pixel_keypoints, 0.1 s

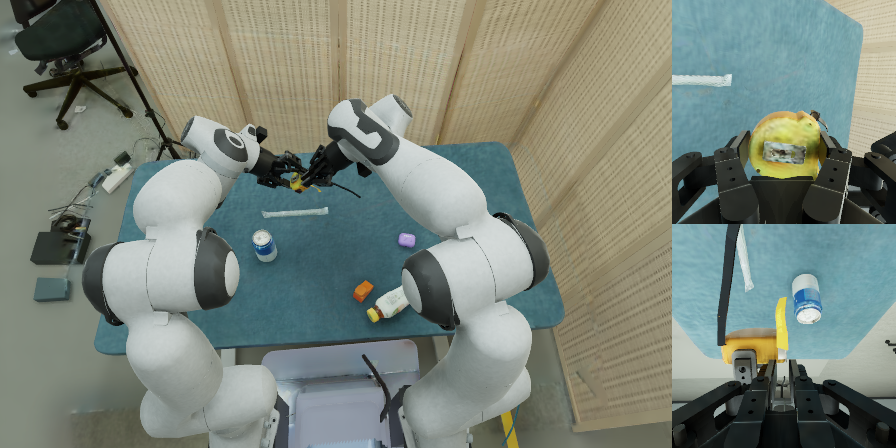R -76 -122 1114, -69 44 57, 12 85 -51, 13. L -111 -128 1164, 71 28 65, 69 -44 -57, 57. Camera 1204, -1 -50 -87

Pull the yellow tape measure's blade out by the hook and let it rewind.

R503402502472431500473442504 L426409500465427510456437490
